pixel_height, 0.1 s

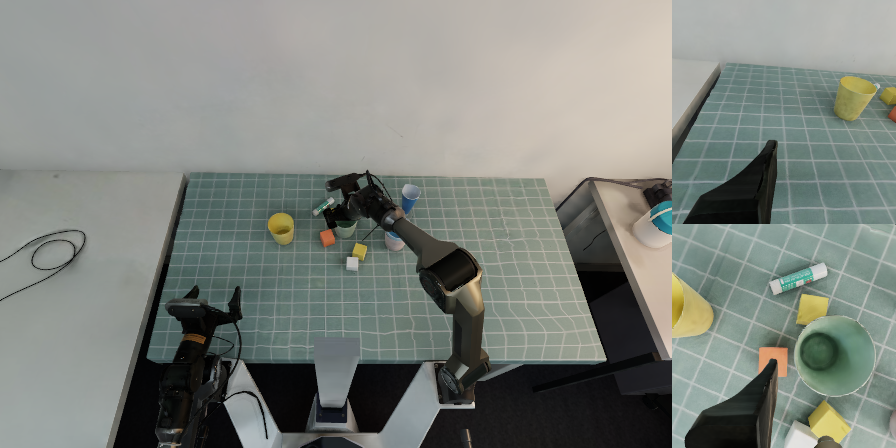R 35 899 562, -16 91 38, 92 0 39, 99. L -287 870 319, 10 32 94, 99 -11 -7, 100. Camera 1022, 0 86 51, 100 0 0

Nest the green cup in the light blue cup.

R346212115500500500501 L217292152
